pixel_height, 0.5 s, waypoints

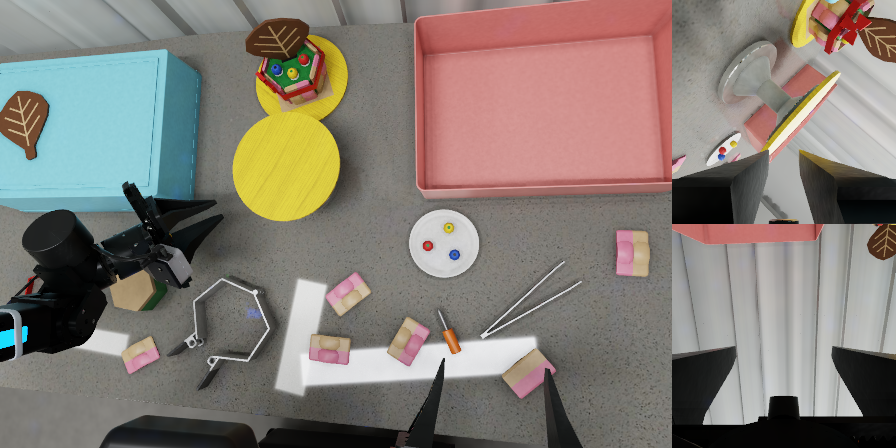R 45 449 -75, 7 9 99, -100 -2 7, 84. L -304 607 106, 81 34 48, -9 -73 67, 23. Camera 726, -20 97 14, 98 21 0

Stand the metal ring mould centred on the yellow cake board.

R494377278 L196271080409439506501
